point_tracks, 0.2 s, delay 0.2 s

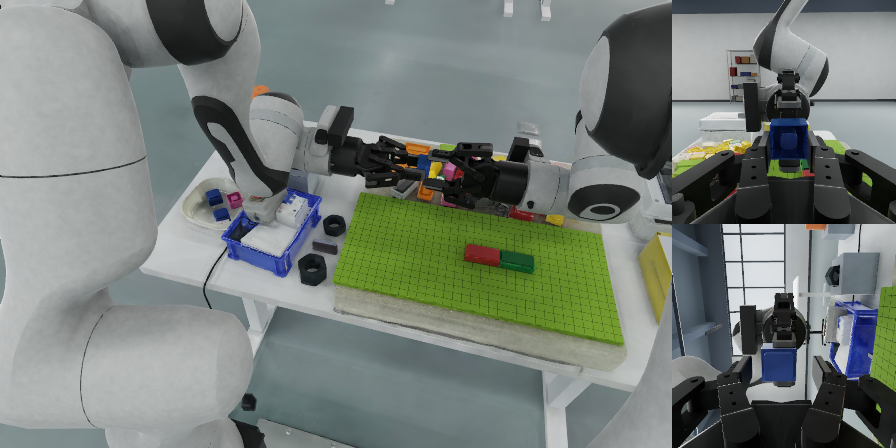R 178 -98 786, -97 -19 18, 0 68 73, 54. L 147 -104 793, 97 19 -18, -26 71 -66, 29. Camera 679, 0 -68 -74
0: (501.4, 181.7, 0.765)
1: (437.1, 153.9, 0.759)
2: (430.2, 185.3, 0.813)
10: (352.7, 157.0, 0.815)
11: (414.0, 176.1, 0.777)
12: (417.8, 159.5, 0.810)

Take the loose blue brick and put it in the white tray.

0: (539.8, 188.4, 0.754)
1: (474.9, 160.2, 0.747)
2: (465.3, 191.6, 0.802)
10: (295.4, 144.3, 0.801)
11: (354.4, 170.5, 0.811)
12: (355.3, 164.6, 0.826)
